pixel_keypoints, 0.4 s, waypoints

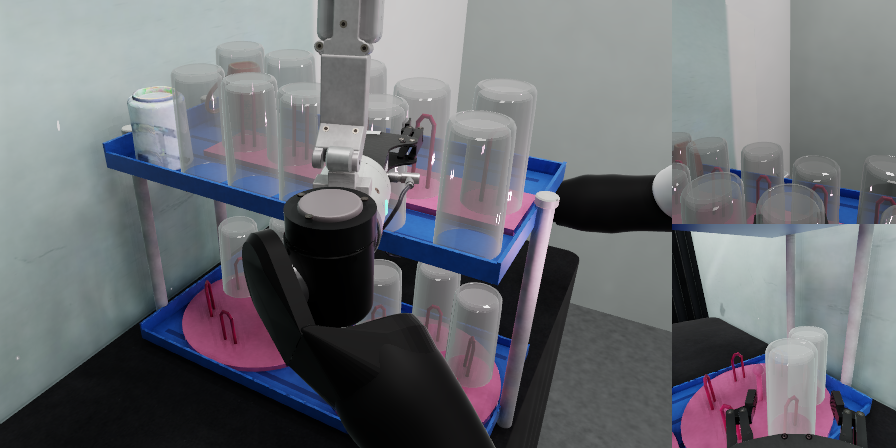R -17 1 1004, -94 16 -29, -33 -46 82, 71. L 41 -100 606, 18 -48 86, 98 9 -16, 52. Camera 631, 0 -87 -49

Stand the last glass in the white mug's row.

R555484501500520498482482502 L524426500572357502509351499
